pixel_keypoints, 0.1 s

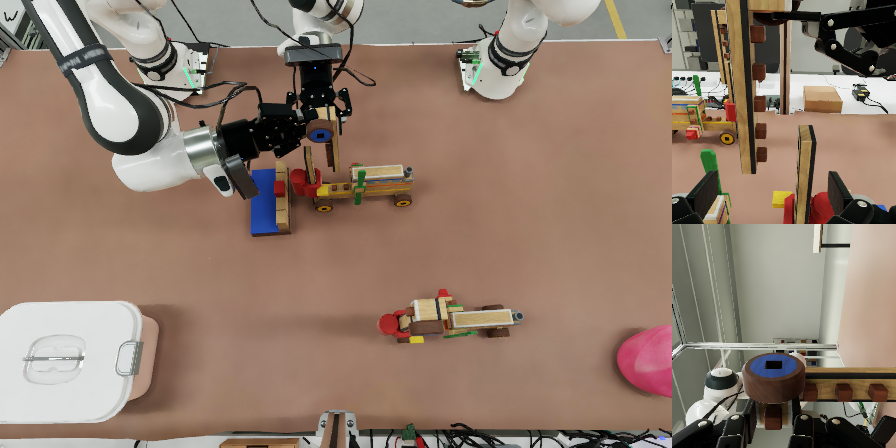R -44 -194 656, 95 -30 7, 5 37 93, 32. L -36 -202 806, 7 100 -5, -100 7 0, 90. Camera 933, -2 -35 -94

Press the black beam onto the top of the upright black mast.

R412372516471340542473350497 L481296501462373501506369501
